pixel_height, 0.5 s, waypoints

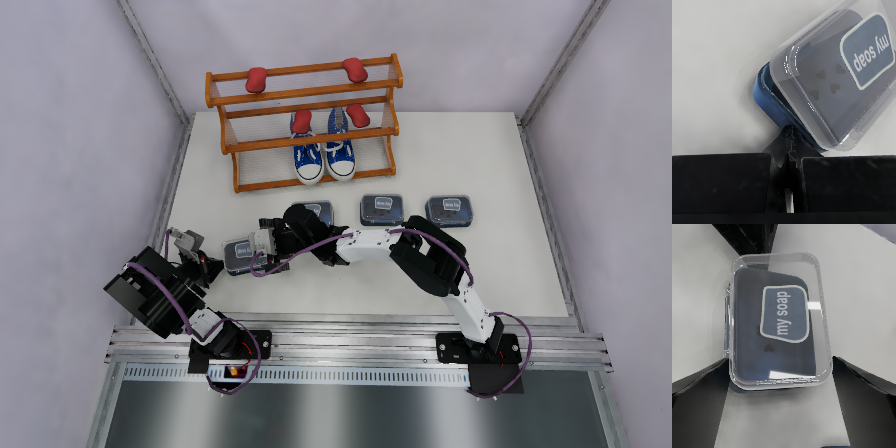R -206 895 401, -92 39 3, -14 -39 91, 85. L -318 932 376, 56 40 73, 83 -26 -50, 0. Camera 960, -1 88 47, 100 1 0

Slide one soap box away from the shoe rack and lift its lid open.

R260253097558501513485 L225266025496499495500
